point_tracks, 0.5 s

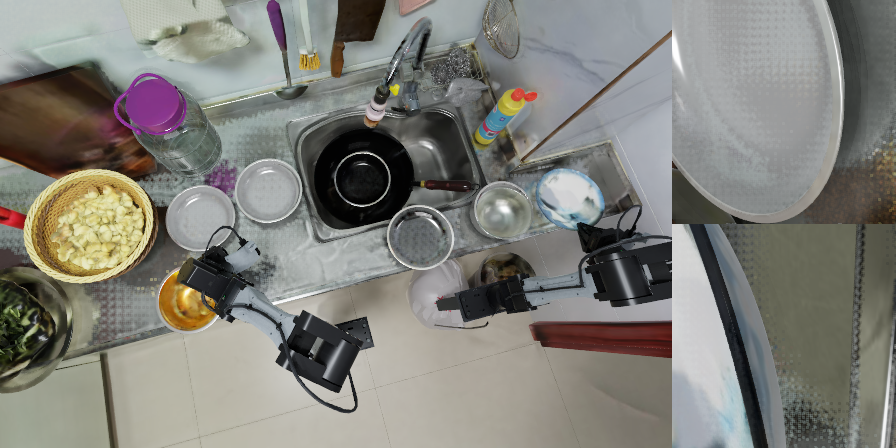R 663 9 1052, -20 -62 76, 12 75 64, 6. L -305 74 992, -37 -40 84, 39 75 53, 26. Camera 1085, 0 -23 -97
0: (615.7, 257.7, 0.961)
1: (583.8, 223.6, 1.044)
2: (581.0, 230.9, 1.061)
10: (222.0, 277.6, 0.892)
11: (220.7, 259.6, 1.005)
12: (210.9, 246.8, 0.980)

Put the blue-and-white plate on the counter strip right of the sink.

0: (610.3, 256.4, 0.971)
1: (579.8, 221.1, 1.048)
2: (577.3, 226.4, 1.063)
10: (222.0, 277.8, 0.892)
11: (220.8, 259.7, 1.005)
12: (210.8, 246.9, 0.980)
